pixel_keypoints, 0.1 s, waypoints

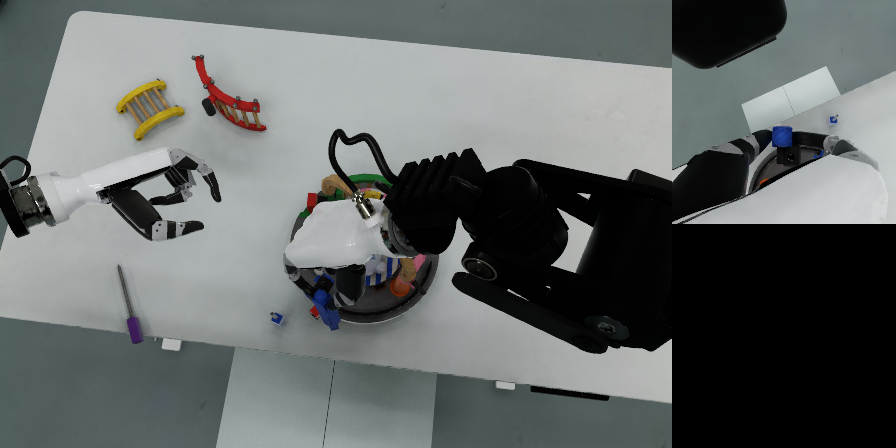R -17 86 572, -15 78 60, -85 -41 33, 14, tips -25 137 200, -32 170 214, -39 127 163, -60 130 156, -82 134 150. L -151 -14 588, 88 48 3, 44 -84 33, 31, tips 28 113 189, 30 180 200, 37 127 148, 58 132 142, 80 136 135. Camera 773, -1 -29 -96

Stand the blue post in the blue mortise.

R501488502492620504478608496t500500500i500500500m500500500 L380509556474558530450615529t500501500m500500500
